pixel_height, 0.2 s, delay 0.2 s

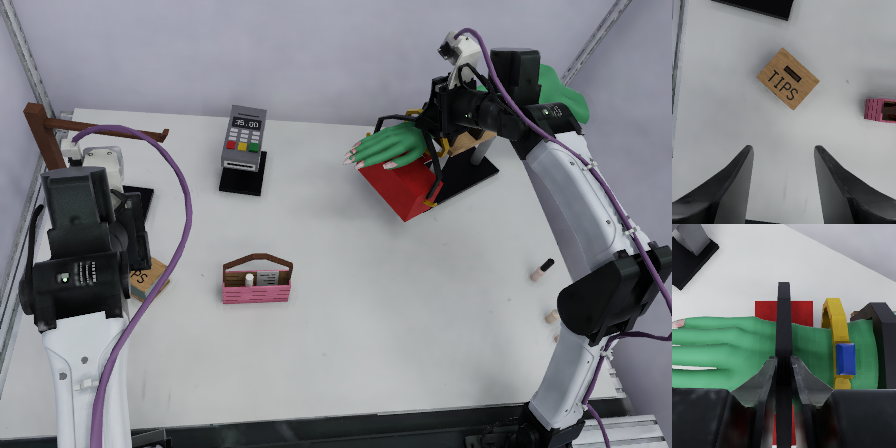R 267 571 672, -51 51 69, 81 0 59, 12. L -195 616 370, -19 65 74, 97 -1 25, 46. Camera 859, 15 80 58, 98 -18 0

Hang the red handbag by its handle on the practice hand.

R429119281499504499488 L115246242500500500499
